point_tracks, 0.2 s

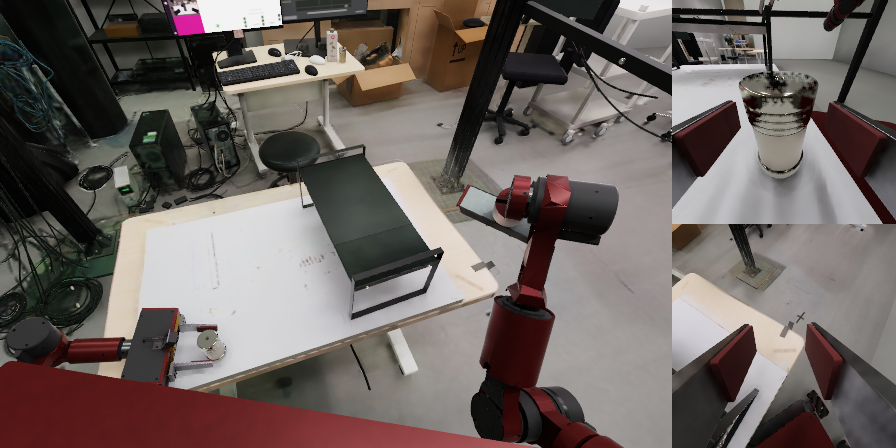R 345 2 669, 40 12 91, 79 46 -41, 40. L -274 261 689, 97 4 23, 13 73 -67, 71. Base. Head 8 48. Camera 737, 0 -67 -74
0: (506.0, 216.8, 0.560)
1: (486.9, 218.5, 0.681)
2: (515.8, 231.8, 0.657)
10: (147.1, 348.1, 0.661)
11: (205.9, 367.2, 0.659)
12: (211.7, 325.5, 0.719)
base: (0.000, 0.000, 0.000)
head: (0.139, 0.838)

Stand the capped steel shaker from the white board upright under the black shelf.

0: (505.9, 216.7, 0.560)
1: (486.9, 218.6, 0.681)
2: (515.6, 231.8, 0.657)
10: (149.0, 348.0, 0.662)
11: (209.0, 357.3, 0.673)
12: (212.2, 334.0, 0.707)
head: (0.139, 0.837)
